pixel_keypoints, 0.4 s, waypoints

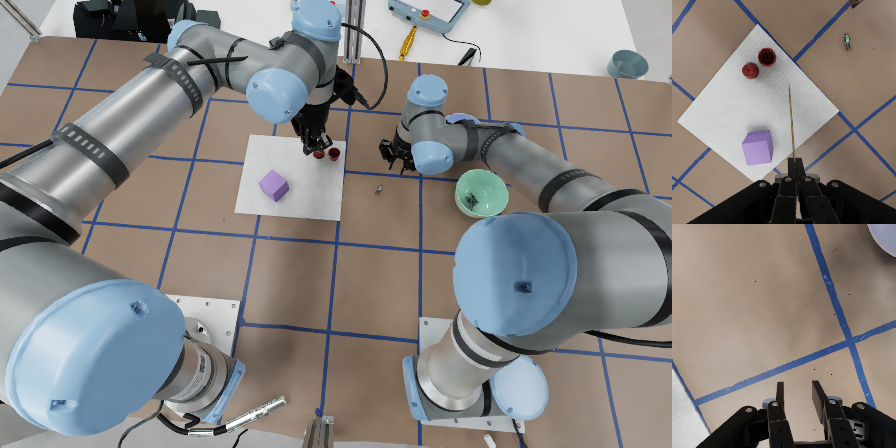R 182 -167 930, -2 34 94, 90 41 -13, 31. L -66 -180 749, -12 41 90, 66 72 -24, 2. Camera 883, 1 -33 -94

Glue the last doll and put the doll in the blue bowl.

R549418502536443501549453501 L475334500474392501471386499
